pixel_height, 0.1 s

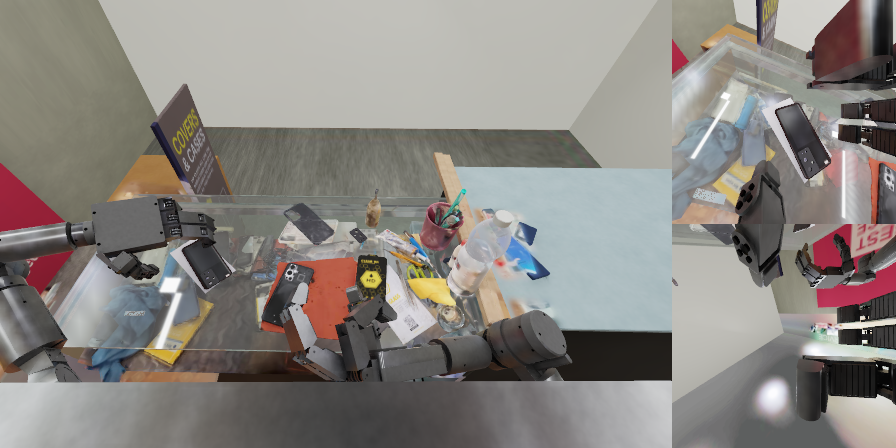R 3 400 194, -39 -14 91, 51 79 34, 95, tips -59 -42 149, -88 -148 147, -66 -171 144, -6 -90 64. L -359 527 367, -17 98 11, 65 2 76, 96, tips -60 61 142, -81 169 130, -59 195 128, -11 105 32. Base. Head 0 50. Camera 632, 0 77 64, 100 0 0

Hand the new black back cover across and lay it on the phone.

R339297231500500500502t500500500m500500500r500500500 L174250105500500500499t500500500i500500500r500500500 B510499500 E500499
